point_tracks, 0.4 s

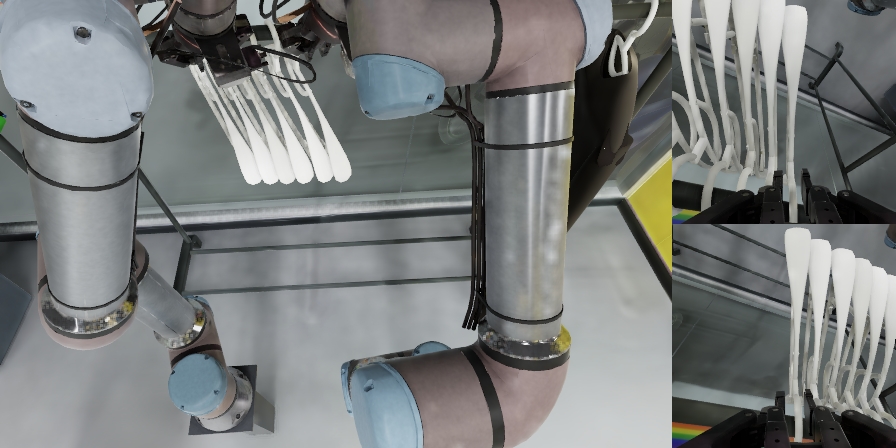R -32 -269 577, -26 -7 96, -91 36 -22, 20. L -201 -257 584, -30 -5 95, -87 41 -25, 20. Camera 1630, -2 -54 -84
0: (334.6, 11.0, 0.461)
1: (326.9, 45.1, 0.581)
2: (302.7, 51.8, 0.572)
10: (203.2, 23.2, 0.470)
11: (193.9, 62.7, 0.579)
12: (218.5, 54.9, 0.589)

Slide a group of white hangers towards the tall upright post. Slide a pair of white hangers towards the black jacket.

0: (328.5, 39.2, 0.492)
1: (322.2, 65.8, 0.612)
2: (299.6, 72.4, 0.604)
10: (207.6, 47.6, 0.498)
11: (198.1, 80.7, 0.607)
12: (221.7, 73.0, 0.617)
